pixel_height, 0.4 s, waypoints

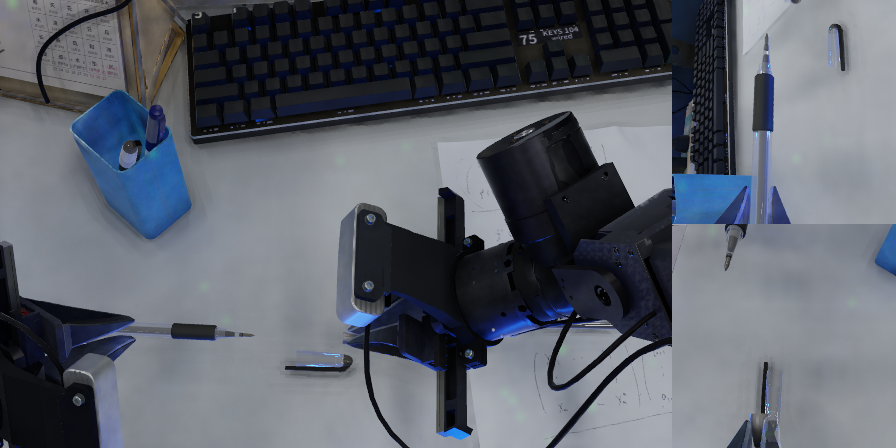R -16 650 304, -78 62 5, 5 -1 100, 7. L -185 616 293, 68 47 56, -4 79 -62, 10. Camera 715, -5 85 52, 100 6 0

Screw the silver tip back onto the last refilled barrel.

R311331102498501492493 L115334099500500500490
